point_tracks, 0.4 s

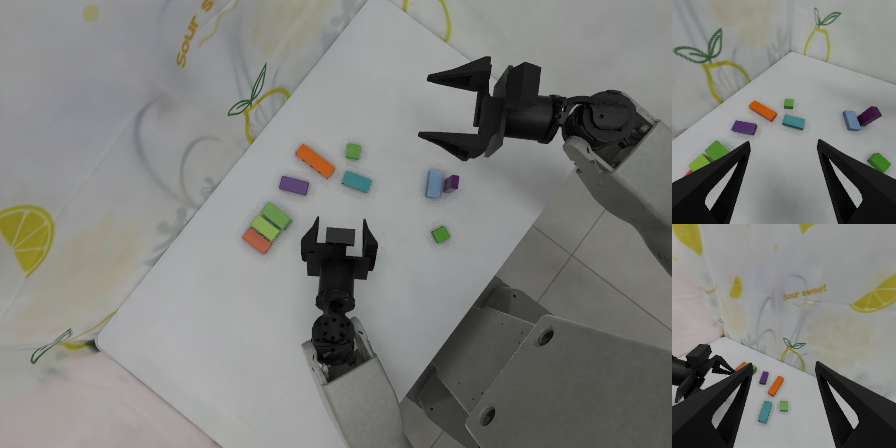R 129 -158 534, -98 -14 12, 15 -99 5, 74. L 9 1 707, 7 -81 59, 100 7 -1, 80. Camera 839, 0 -7 -100
0: (524.2, 116.8, 0.520)
1: (427.1, 141.2, 0.531)
2: (436.6, 73.1, 0.536)
10: (336.4, 284.9, 0.636)
11: (368.7, 226.7, 0.706)
12: (313.1, 222.6, 0.708)

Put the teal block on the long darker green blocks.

0: (615.1, 103.6, 0.449)
1: (498.5, 97.3, 0.458)
2: (532.6, 26.5, 0.464)
10: (342.8, 222.5, 0.679)
11: (377.6, 194.7, 0.774)
12: (328.8, 180.4, 0.776)
